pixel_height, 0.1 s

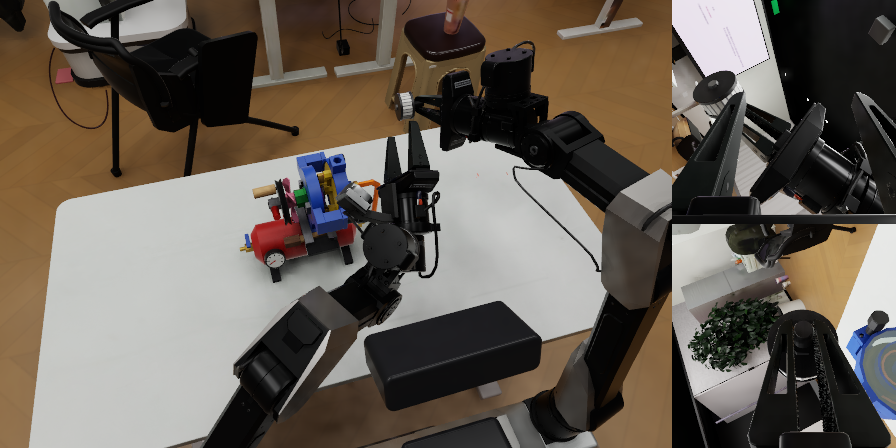R 145 497 590, -57 40 72, 7 90 -44, 12. L 98 464 477, -7 -46 89, 31 -85 -41, 64. Camera 805, 0 82 57, 100 0 0

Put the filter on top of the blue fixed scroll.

R421102327498496509488 L402136343500500500501
